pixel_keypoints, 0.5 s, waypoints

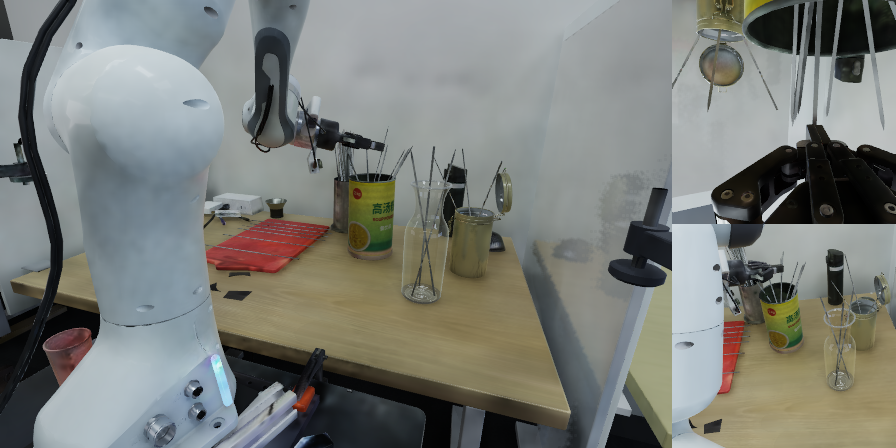R 112 -202 915, 97 19 15, -10 -26 96, 3. Camera 386, 0 -95 -31

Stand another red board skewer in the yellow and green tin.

R494364496541382487537381505
